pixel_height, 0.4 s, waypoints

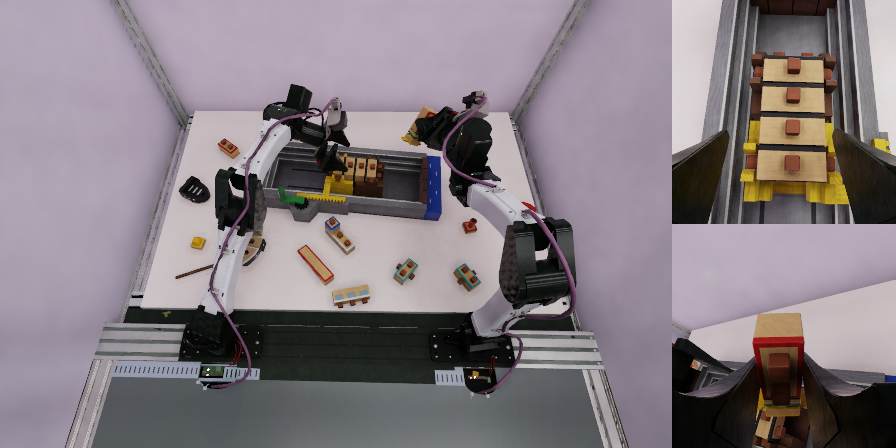R 216 686 669, -24 7 97, 84 51 17, 31. L 15 806 664, 91 40 -7, -8 1 -100, 87. Camera 935, -1 88 48, 100 2 0

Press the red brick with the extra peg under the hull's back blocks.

R425122248500500500469 L352160118496504494501
